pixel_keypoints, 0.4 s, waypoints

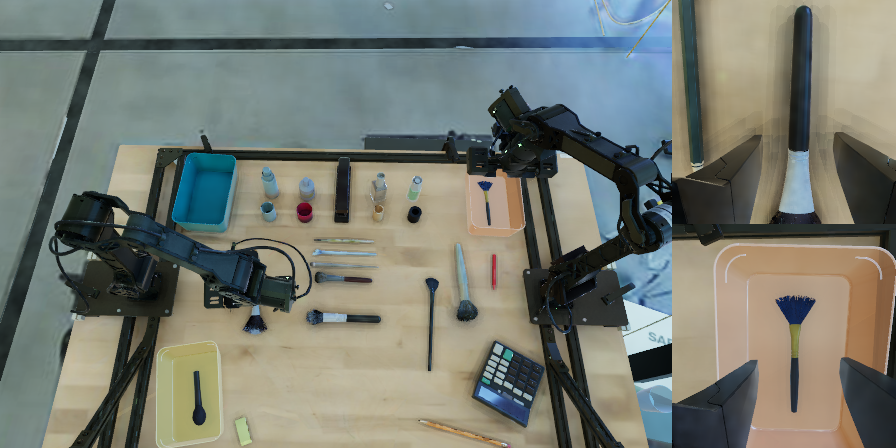R 378 -113 1072, 1 26 96, 100 4 -2, 43. L -182 166 1053, 0 27 96, 100 -5 1, 37. Camera 1046, 0 -41 -91

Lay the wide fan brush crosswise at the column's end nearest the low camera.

R682395500648426500678428500 L410600505425609505416609505
